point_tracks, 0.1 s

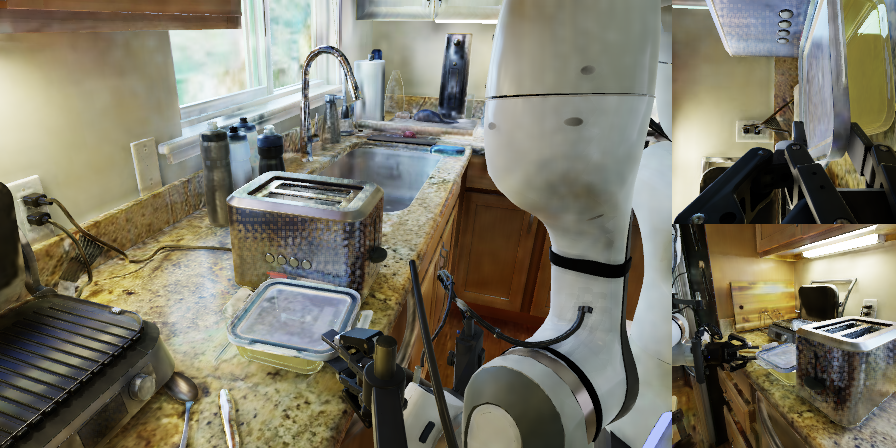R -5 170 617, -62 -27 73, 4 93 38, 36. Camera 482, 0 -91 -41
0: (396.3, 398.1, 0.529)
1: (331.8, 332.2, 0.607)
2: (333.4, 365.9, 0.628)

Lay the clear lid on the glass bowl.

0: (394.8, 404.3, 0.532)
1: (331.2, 337.6, 0.610)
2: (332.9, 371.0, 0.631)
